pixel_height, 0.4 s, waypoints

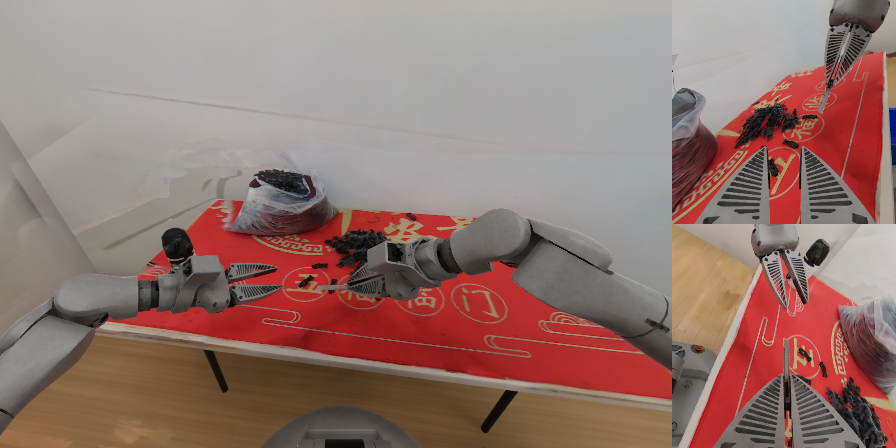R 42 451 439, -59 70 41, 2 -50 87, 5. L -148 471 478, 77 36 53, 40 37 -84, 41. Base. Camera 605, 0 55 84, 100 -1 0

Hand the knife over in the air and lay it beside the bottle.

R337280166507489496495 L263282162516512502501 B500500500
